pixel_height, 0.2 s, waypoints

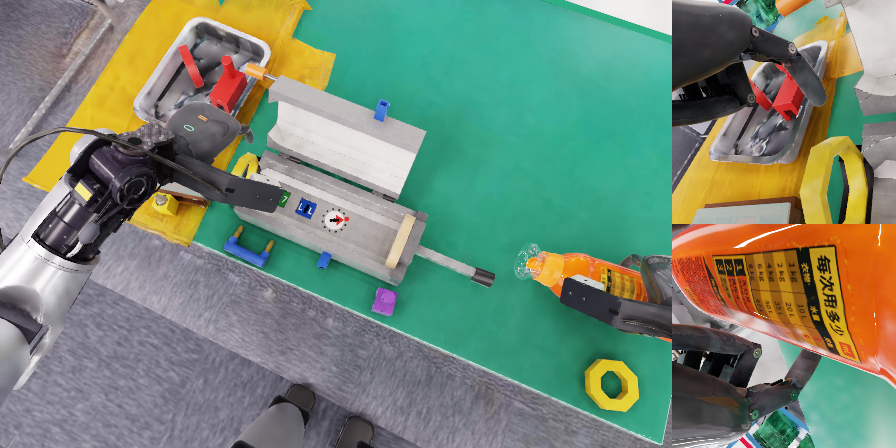R 465 690 85, 13 99 -5, 35 0 94, 79, tips 45 93 142, 58 155 152, 32 95 72, 10 104 72, -13 111 70. L -167 645 288, 1 100 3, -41 3 -91, 91, tips 50 -78 145, 49 -165 153, 18 -97 70, -3 -104 71, -18 -108 68. Camera 759, 0 96 28, 100 0 0

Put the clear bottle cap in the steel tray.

R633290096501500500485t500500500i500500500 L247167131513519498504t500500500i500501500r500500500
